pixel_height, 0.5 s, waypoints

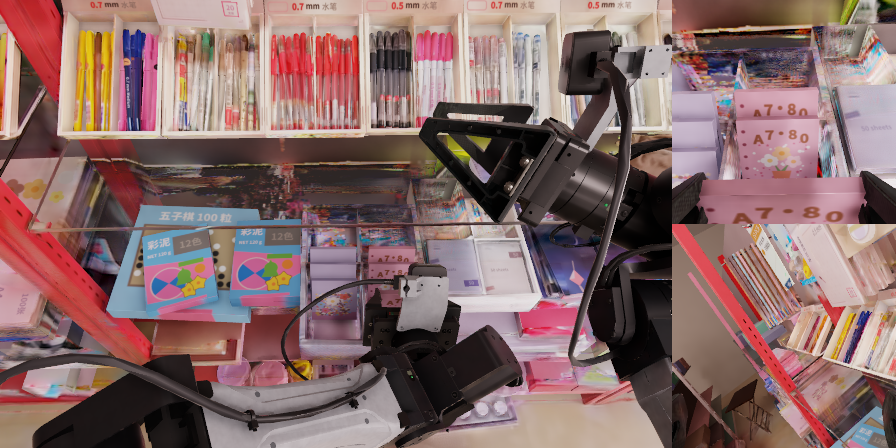R 90 245 270, -89 -17 43, 28 52 80, 97. L 101 576 279, -1 44 90, 100 2 0, 73. Camera 712, 1 82 58, 100 -1 0

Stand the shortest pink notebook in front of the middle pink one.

R447123467500500500501 L403298108500501498494
